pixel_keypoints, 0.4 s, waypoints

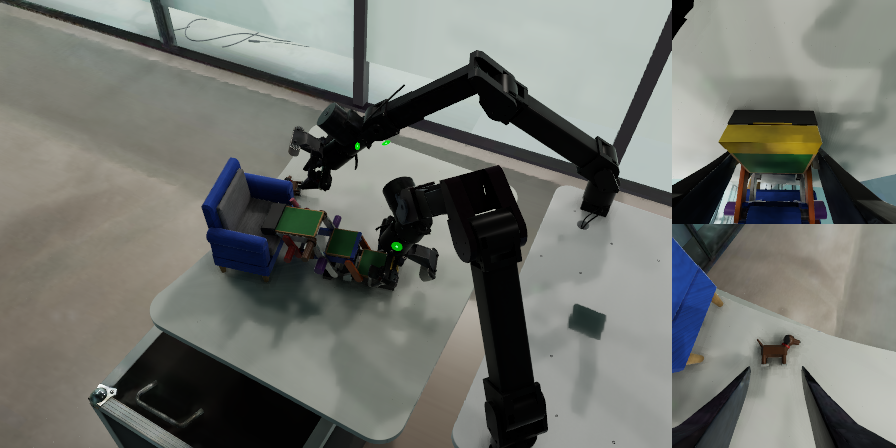R -71 -109 1408, -65 42 64, 13 -77 63, 58. L 85 90 1260, -32 56 76, -26 72 -64, 84. Camera 1024, 0 -66 -75

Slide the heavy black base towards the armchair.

R499398506464452507470419504 L564517500535596496547534502
